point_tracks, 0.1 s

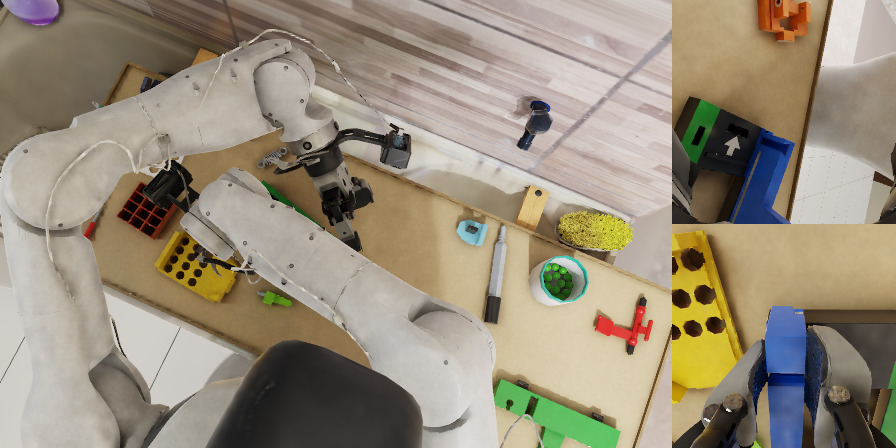R -182 1 1005, -21 5 98, 62 -76 17, 22. L 34 10 909, 42 81 40, -8 47 -88, 119. Camera 1060, 0 -21 -98
0: (227.8, 220.4, 0.888)
1: (217.1, 234.5, 1.001)
2: (233.7, 215.1, 1.008)
10: (323.9, 162.2, 0.861)
11: (356.5, 254.8, 0.849)
12: (360.7, 209.7, 0.970)

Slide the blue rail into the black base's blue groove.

0: (227.2, 220.5, 0.889)
1: (212.9, 239.4, 1.000)
2: (236.2, 211.7, 1.011)
10: (323.9, 162.2, 0.861)
11: (356.5, 255.0, 0.848)
12: (360.7, 209.5, 0.971)
